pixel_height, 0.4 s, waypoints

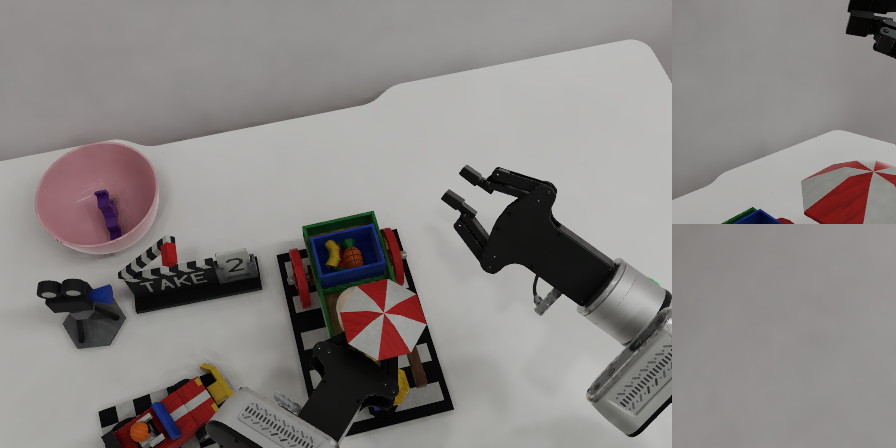R 112 514 302, -80 -16 59, 52 -68 52, 20. L 44 661 221, 49 27 83, 86 0 -51, 8. Camera 804, 0 89 46, 100 0 0

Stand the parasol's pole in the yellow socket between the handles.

R465190290 L380338132500500500492
